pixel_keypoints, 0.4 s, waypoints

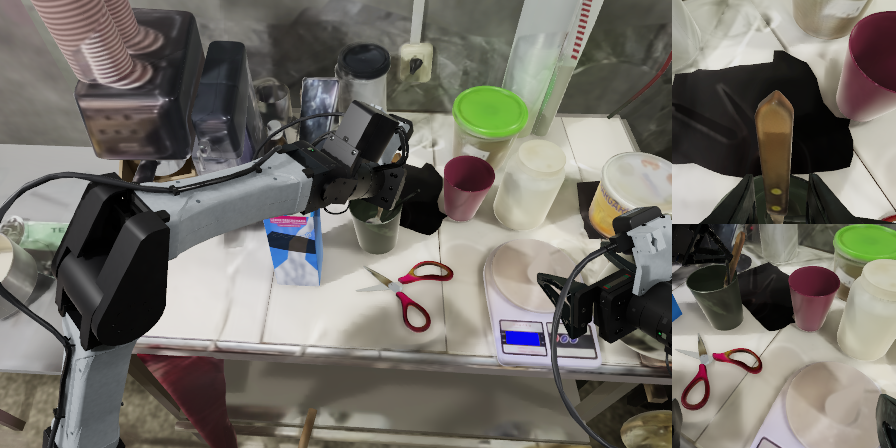R 297 51 577, -38 -37 85, 90 -37 24, 98. L 83 -76 781, 42 -10 90, 85 40 -35, 27. Camera 721, -4 -61 -79

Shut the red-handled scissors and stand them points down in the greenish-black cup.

R838641500702592499778534501 L522418420567430430537411434
